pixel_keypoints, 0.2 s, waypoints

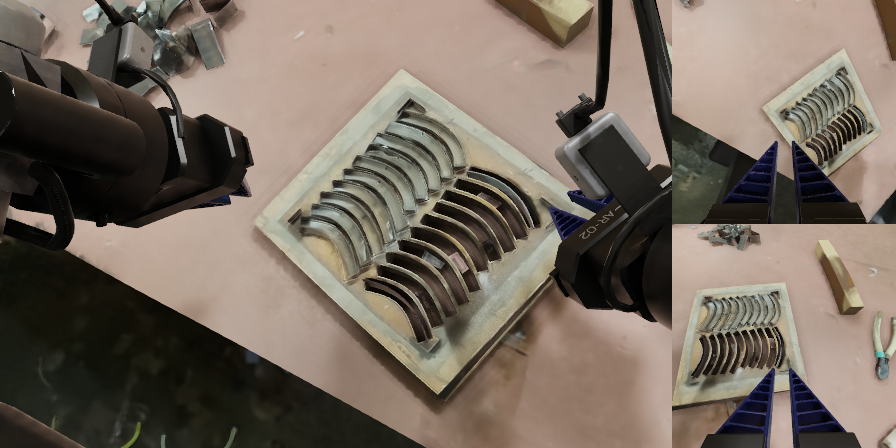R 189 -16 601, -29 -30 91, 77 -63 4, 19. L -88 -27 622, 35 6 93, 89 -32 -32, 19. Camera 698, -20 -32 -93

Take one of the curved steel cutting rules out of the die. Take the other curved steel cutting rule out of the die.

R792482588683461571709420574 L395442522475488519442519508
